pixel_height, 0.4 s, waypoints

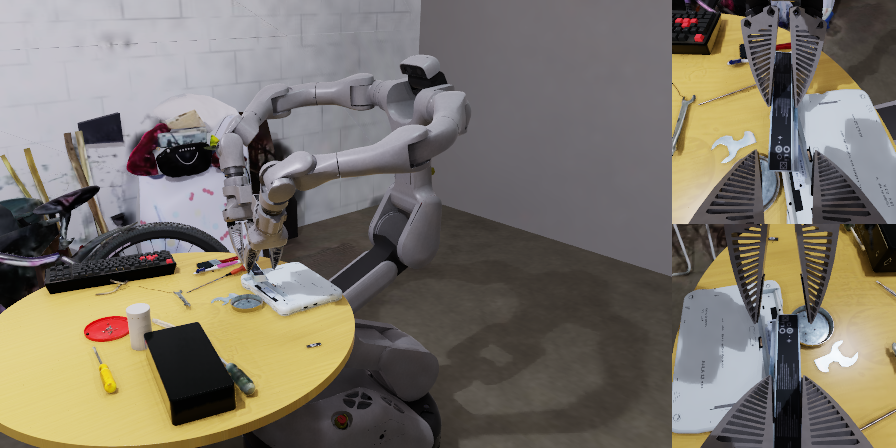R -253 725 1700, 19 88 -43, -92 0 -40, 32. L -209 715 1615, -20 87 45, 91 0 41, 63. Base. Camera 816, 0 34 94, 100 0 0

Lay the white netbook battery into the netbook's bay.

R249258091500500500489 L258267099500501501501 B500500500
